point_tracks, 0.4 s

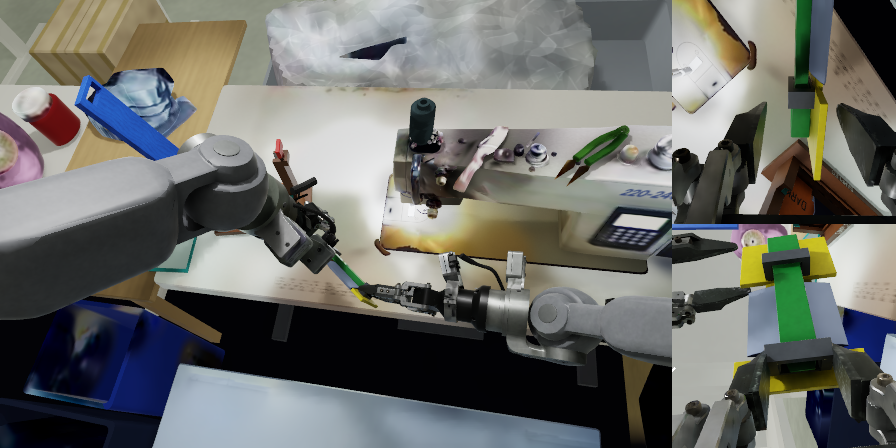R 55 113 753, -92 -8 38, 35 29 89, 42. L -23 38 751, 34 27 90, -70 72 5, 48. Camera 870, -16 -44 -88
0: (441.3, 301.8, 0.707)
1: (363.5, 288.3, 0.726)
2: (373.9, 294.0, 0.781)
10: (291.1, 227.4, 0.643)
11: (308.1, 261.0, 0.752)
12: (336.3, 232.1, 0.749)

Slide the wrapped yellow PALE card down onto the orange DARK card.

0: (441.3, 301.7, 0.707)
1: (367.1, 290.2, 0.744)
2: (370.5, 292.0, 0.762)
10: (300.0, 233.6, 0.673)
11: (315.1, 265.5, 0.782)
12: (342.0, 237.9, 0.779)
